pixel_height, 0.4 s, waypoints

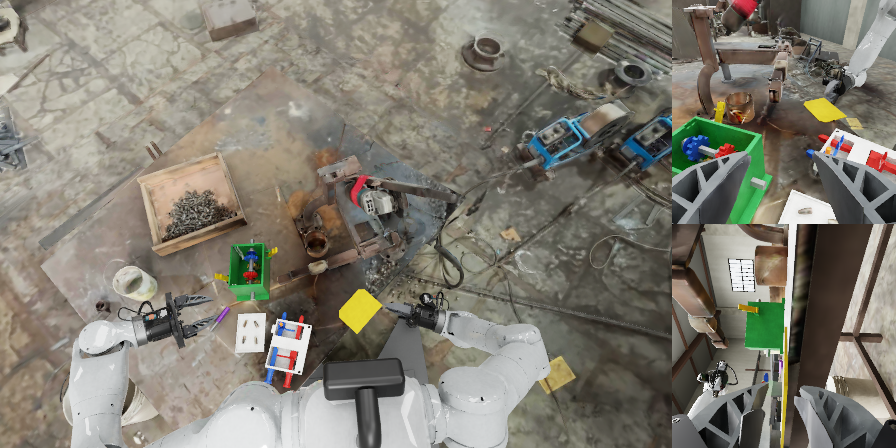R 166 1210 239, -96 0 29, 0 100 1, 25. L -348 992 193, 84 38 38, 41 0 -91, 44. Camera 1213, -1 91 41, 100 1 0

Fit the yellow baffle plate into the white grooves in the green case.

R377306001499500500499 L210309220500500500501
